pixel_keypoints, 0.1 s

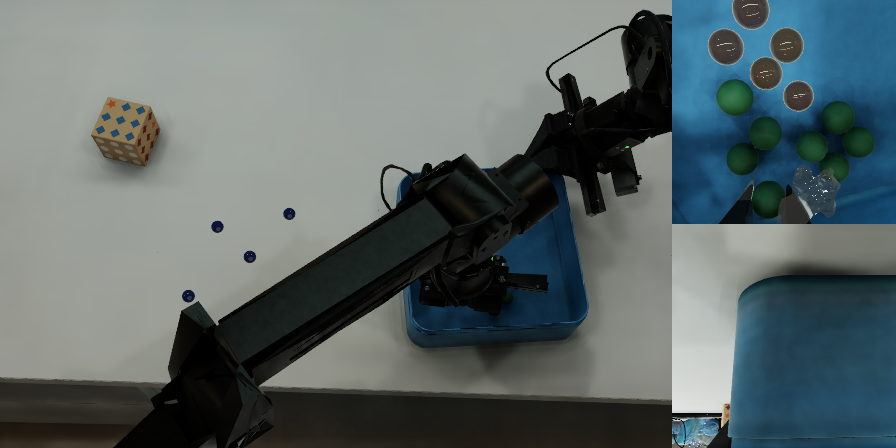R 217 -64 916, -64 35 68, 6 91 -41, 3. L 139 84 876, 14 41 90, 97 12 -20, 15. Camera 872, -2 -40 -91

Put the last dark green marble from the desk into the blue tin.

R778350500685406499688427501 L631557505639617507621613503
